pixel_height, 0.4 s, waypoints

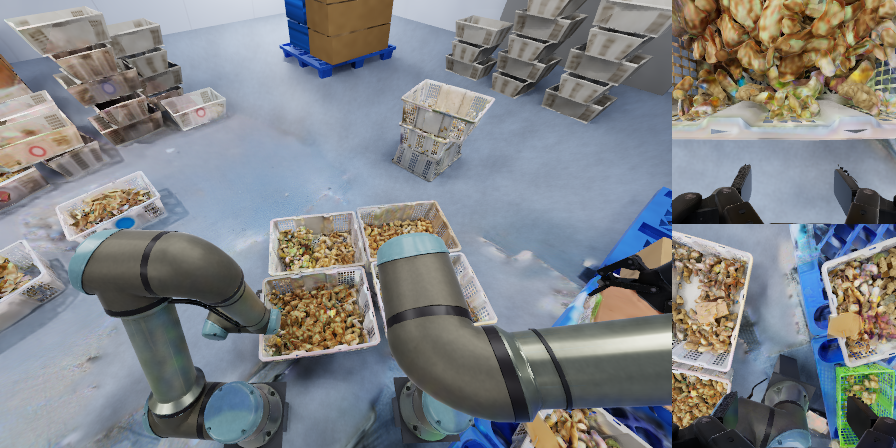R 530 493 169, -19 98 -7, 37 1 -93, 88. L -358 1051 364, 0 100 1, 12 0 -99, 70. Camera 1238, -1 78 63, 100 1 0

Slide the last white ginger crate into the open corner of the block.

R615316745500500500499 L253317173500500500501
